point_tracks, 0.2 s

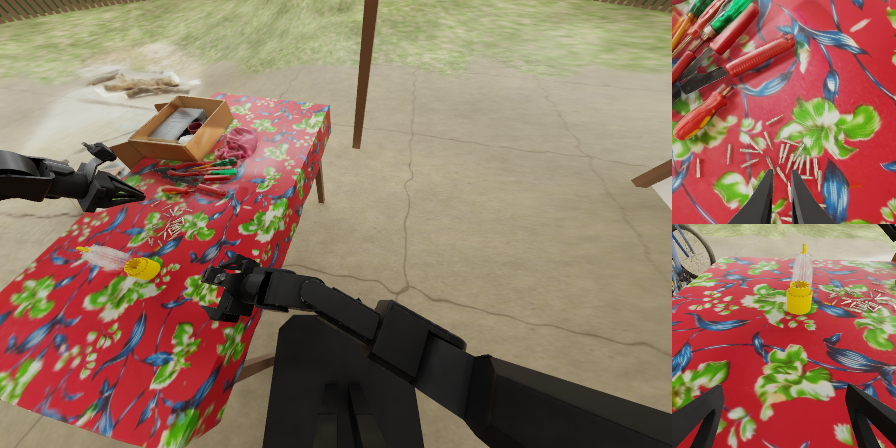R -266 138 417, -96 4 29, 11 -86 50, 83. L -511 -73 486, 32 8 94, 71 65 -29, 11. Base. Camera 521, 0 -51 -86
0: (261.3, 289.2, 0.382)
1: (205.3, 311.3, 0.392)
2: (225.4, 263.9, 0.443)
10: (58.5, 182.4, 0.372)
11: (140.5, 199.4, 0.481)
12: (135.6, 192.1, 0.490)
base: (0.000, 0.000, 0.000)

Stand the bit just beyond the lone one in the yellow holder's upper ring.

0: (261.4, 289.3, 0.382)
1: (205.3, 311.3, 0.392)
2: (225.3, 264.0, 0.443)
10: (57.3, 176.8, 0.379)
11: (135.1, 201.8, 0.486)
12: (132.8, 192.7, 0.497)
